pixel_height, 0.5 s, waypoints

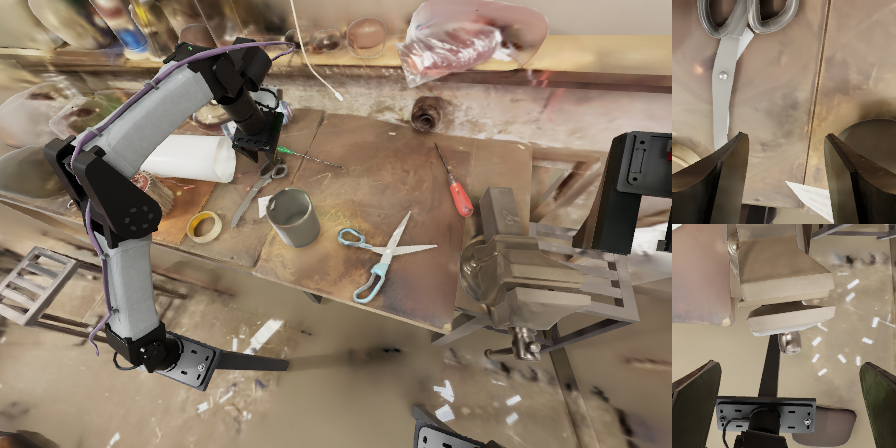R 270 289 116, 12 88 46, 96 1 -26, 87. L -240 461 461, 0 95 30, 96 8 -25, 46. Camera 590, -12 86 49, 99 14 0

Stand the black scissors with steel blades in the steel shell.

R635244301 L262164081491542496501
